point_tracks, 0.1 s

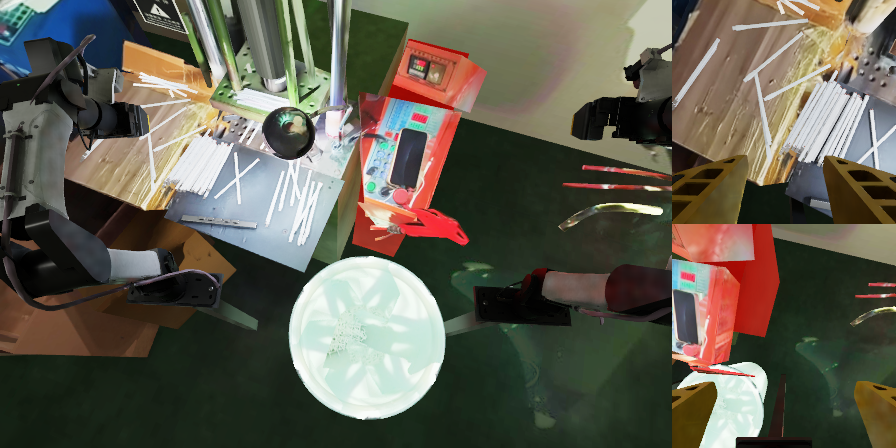R 485 -171 642, 1 -12 99, 100 6 -1, 94. L -439 -206 761, -3 -10 99, 100 -8 2, 50. Camera 838, 0 -36 -93
0: (670.1, 116.3, 0.523)
1: (577.0, 125.9, 0.643)
2: (641.4, 129.9, 0.642)
10: (90.2, 114.9, 0.642)
11: (143.9, 125.0, 0.762)
12: (110.3, 127.4, 0.760)

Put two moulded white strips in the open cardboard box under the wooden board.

10: (96.3, 123.6, 0.680)
11: (142.5, 131.3, 0.800)
12: (114.6, 135.2, 0.797)
